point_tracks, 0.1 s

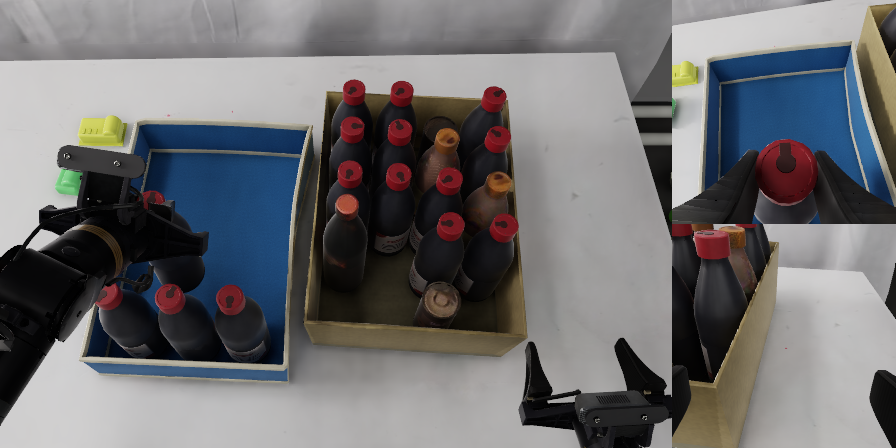R 284 152 711, -4 -74 67, 100 -5 1, 100. L -203 -17 666, 9 -31 94, 98 17 -4, 31. Camera 865, 1 -46 -89
0: (613.1, 455.7, 0.631)
1: (526.7, 356.2, 0.710)
2: (628.1, 351.2, 0.712)
10: (100.8, 247.1, 0.552)
11: (173.3, 212.7, 0.665)
12: (128.6, 204.9, 0.667)

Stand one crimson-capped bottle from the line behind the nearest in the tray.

0: (613.1, 455.7, 0.631)
1: (526.8, 356.1, 0.710)
2: (628.2, 351.1, 0.712)
10: (79.1, 256.0, 0.573)
11: (140.1, 216.4, 0.685)
12: (123.0, 214.0, 0.686)
